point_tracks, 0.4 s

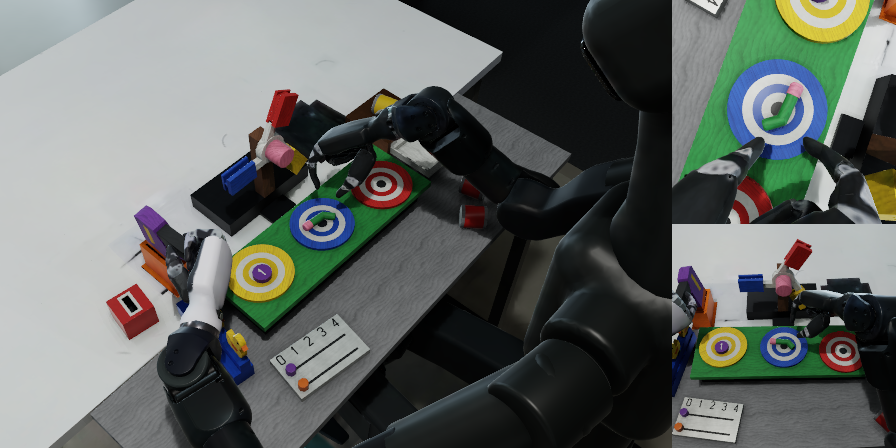R -14 -57 1220, -22 81 54, -92 -37 17, 31, tips 12 95 169, 13 144 186, -2 93 119, -22 96 123, -41 100 123. L -238 30 1104, -69 -33 65, 67 -64 38, 21, tips 31 109 164, 32 153 173, 30 105 106, 50 108 102, 68 113 99. Camera 1036, 0 -62 -78
0: (344.4, 126.7, 1.155)
1: (341.8, 195.2, 1.215)
2: (314.2, 184.4, 1.224)
3: (0.012, 0.095, 0.169)
4: (0.013, 0.144, 0.186)
5: (-0.002, 0.093, 0.119)
6: (-0.022, 0.096, 0.123)
7: (-0.041, 0.100, 0.123)
10: (225.6, 273.1, 1.026)
11: (189.3, 234.9, 1.112)
12: (168.9, 252.7, 1.096)
13: (0.031, 0.109, 0.164)
14: (0.032, 0.153, 0.173)
15: (0.030, 0.105, 0.106)
16: (0.050, 0.108, 0.102)
17: (0.068, 0.113, 0.099)

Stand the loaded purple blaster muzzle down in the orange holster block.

0: (344.4, 126.6, 1.154)
1: (341.2, 194.9, 1.216)
2: (314.7, 184.5, 1.224)
10: (224.7, 270.8, 1.022)
11: (182.9, 235.5, 1.102)
12: (173.0, 244.2, 1.095)
13: (0.031, 0.109, 0.165)
